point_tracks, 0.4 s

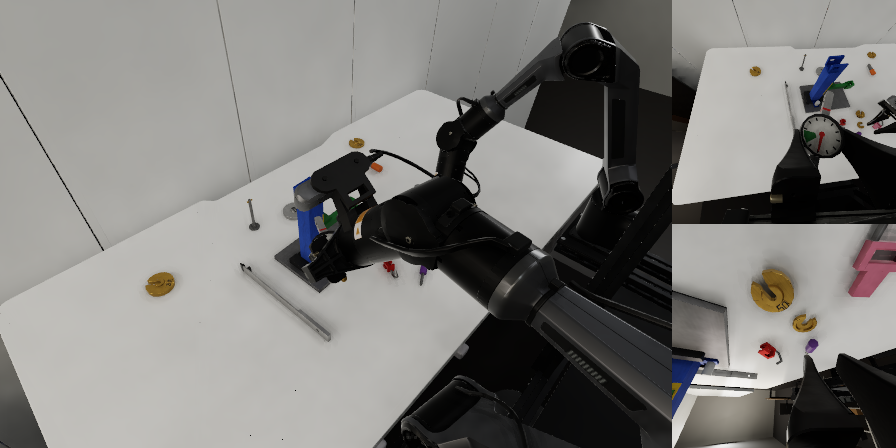R 201 35 872, -17 96 20, 96 21 -19, 30. L -4 34 537, -41 19 89, 76 -47 45, 48. Camera 686, 0 -72 -69
0: (442.3, 185.2, 0.848)
1: (418.1, 237.7, 0.877)
2: (441.5, 242.8, 0.867)
10: (378.6, 233.9, 0.429)
11: (352.2, 237.0, 0.552)
12: (312.9, 262.9, 0.521)

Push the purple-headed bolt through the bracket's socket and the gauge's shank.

0: (440.5, 192.2, 0.850)
1: (417.3, 245.2, 0.875)
2: (441.2, 250.0, 0.865)
10: (378.7, 234.0, 0.429)
11: (339.8, 245.1, 0.542)
12: (326.1, 254.1, 0.531)
